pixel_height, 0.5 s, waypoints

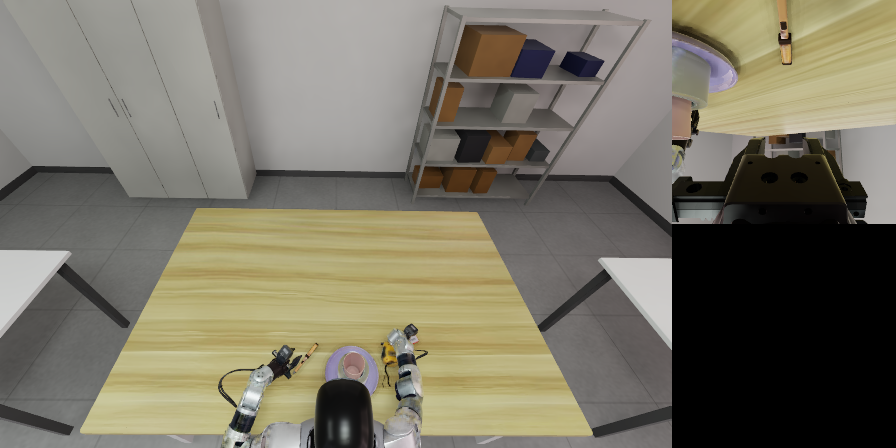R 301 1129 465, 40 87 30, -61 1 79, 42. L -119 1011 370, 55 51 66, -77 0 64, 31. Camera 1144, 1 71 71, 100 -2 0

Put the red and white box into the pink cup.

R403337069501500501458 L296354133500500500501
